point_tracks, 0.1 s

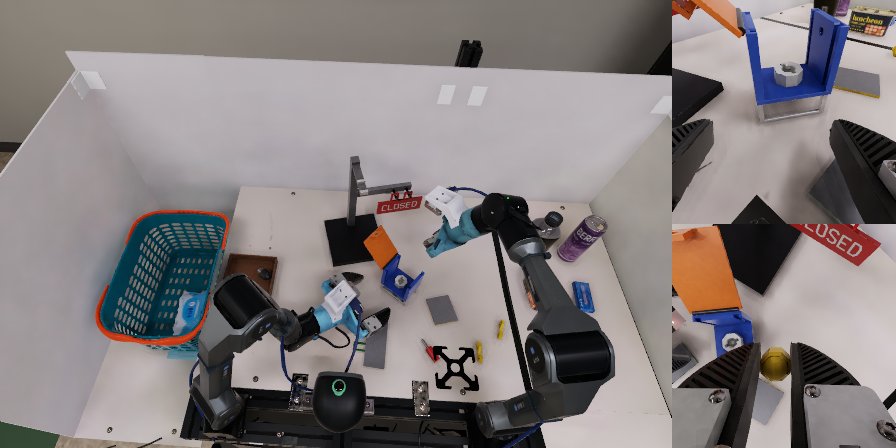R 232 36 914, -30 26 92, 73 -55 40, 23. L 90 181 986, 78 -23 58, 56 69 -47, 96. Camera 952, 1 -57 -82
0: (465.6, 226.4, 0.804)
1: (428.7, 244.8, 0.906)
2: (440.4, 234.3, 0.923)
10: (334.4, 312.8, 0.916)
11: (385.6, 313.6, 0.959)
12: (358.0, 278.2, 1.014)

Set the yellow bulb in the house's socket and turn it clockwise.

0: (450.6, 235.1, 0.809)
1: (416.2, 252.9, 0.908)
2: (420.1, 246.8, 0.918)
10: (334.4, 312.8, 0.916)
11: (385.6, 313.6, 0.959)
12: (357.9, 278.1, 1.014)
